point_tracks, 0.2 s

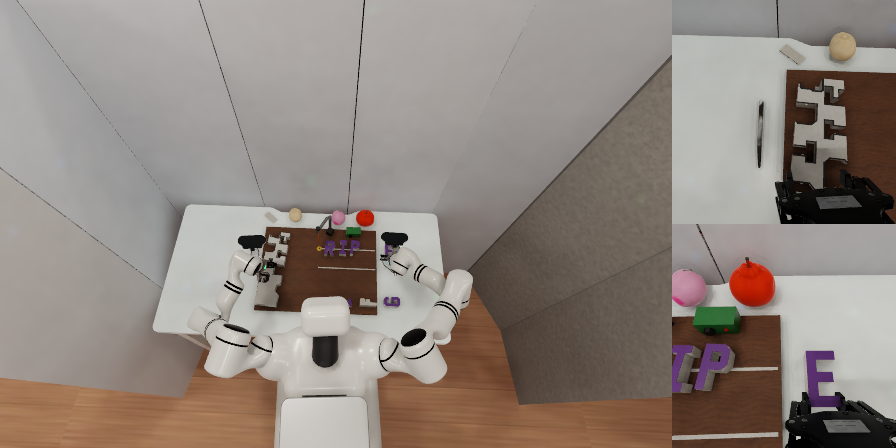R 227 143 1501, 2 6 100, 100 6 -3, 36. L -287 169 1434, -2 14 99, 100 -3 3, 61. Camera 1452, 1 -48 -88
0: (393.1, 258.7, 1.381)
1: (382.6, 257.2, 1.502)
2: (395.8, 258.0, 1.500)
10: (259.8, 265.0, 1.315)
11: (275.4, 265.3, 1.435)
12: (255.4, 266.0, 1.433)

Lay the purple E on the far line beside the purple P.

0: (384.4, 257.5, 1.390)
1: (375.8, 256.2, 1.510)
2: (386.3, 256.8, 1.509)
10: (259.8, 265.1, 1.315)
11: (275.6, 265.3, 1.435)
12: (255.3, 266.1, 1.433)
